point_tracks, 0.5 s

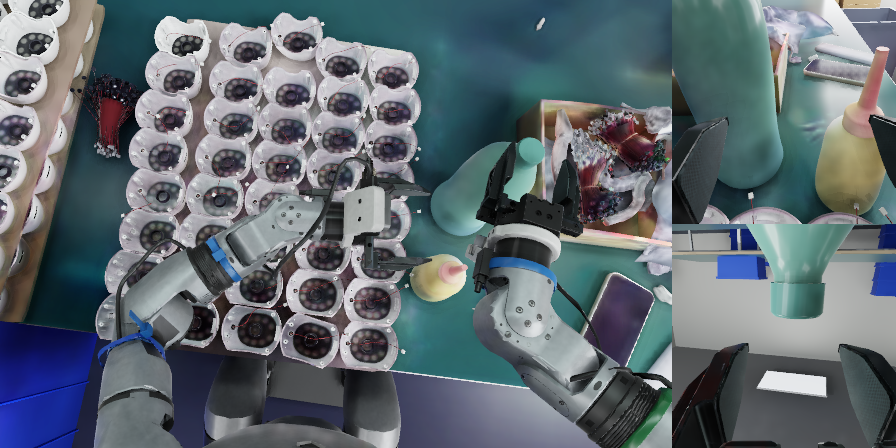R 204 -64 477, 31 -85 42, -94 -34 1, 52. L 109 3 598, 99 5 15, -3 98 -18, 81. Camera 714, 6 -21 -98
0: (520.1, 266.7, 0.427)
1: (571.8, 172.8, 0.477)
2: (504.0, 148.7, 0.478)
10: (328.5, 220.9, 0.579)
11: (422.8, 266.1, 0.589)
12: (422.2, 187.2, 0.607)

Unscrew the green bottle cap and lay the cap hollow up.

0: (520.3, 266.6, 0.427)
1: (571.9, 172.6, 0.477)
2: (504.5, 148.7, 0.478)
10: (340.3, 187.9, 0.542)
11: (443.3, 228.3, 0.555)
12: (433.8, 146.6, 0.576)
